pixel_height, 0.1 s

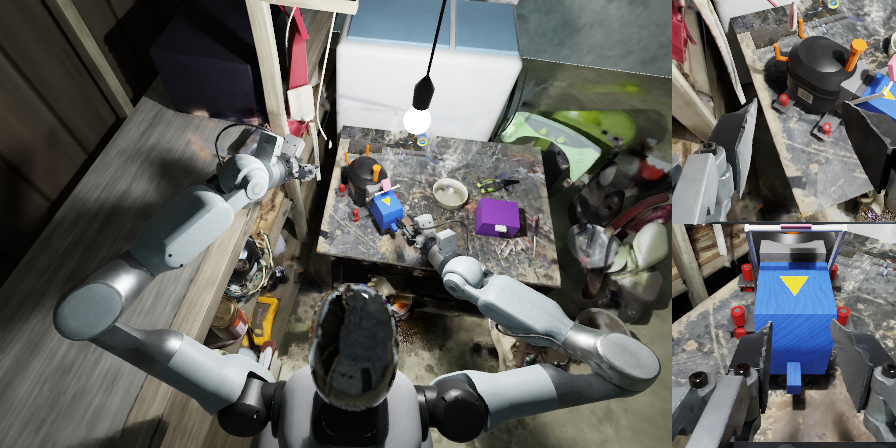R 201 1005 634, -37 40 84, 91 -1 41, 35. L -79 804 683, 38 64 67, 87 0 -49, 50. Camera 1188, -1 85 52, 100 1 0

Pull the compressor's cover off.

R401230120497500500499 L309163385500500500499
